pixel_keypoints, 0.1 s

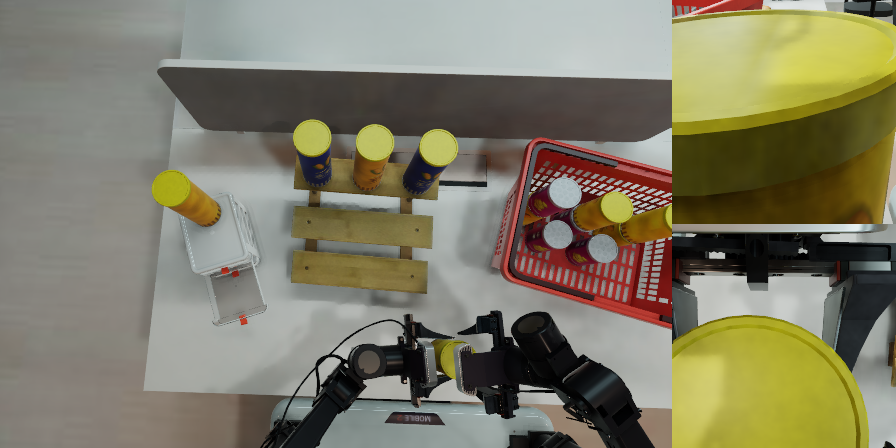R 240 247 754, -51 18 84, -4 -98 19, 87. L 224 262 812, 99 -3 10, 5 97 -23, 67. Camera 1079, -1 -19 -98

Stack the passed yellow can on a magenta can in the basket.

R676711512623750508617655511 L555703497616715501613680488
